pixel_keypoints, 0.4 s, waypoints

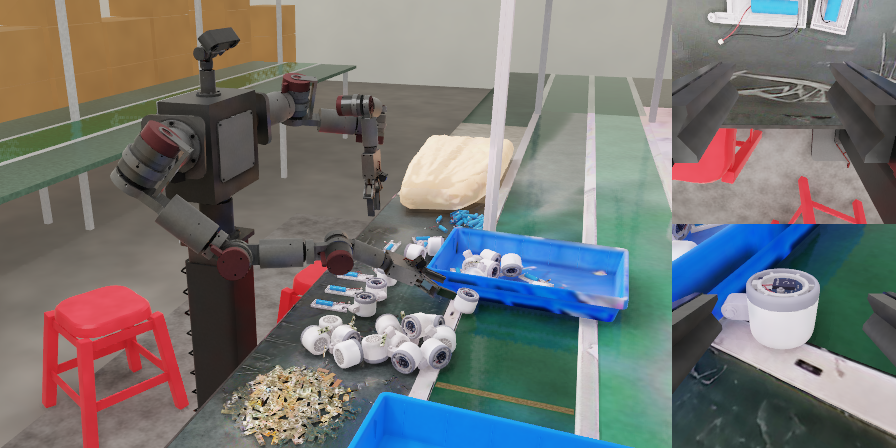R 305 172 1818, 87 36 33, 17 42 -89, 75. L 126 -45 2237, 7 94 32, -33 33 -88, 51. Camera 863, 0 -94 -34

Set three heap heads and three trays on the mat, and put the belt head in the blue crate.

R582577505613584507625613504 L536428500535486498541474502
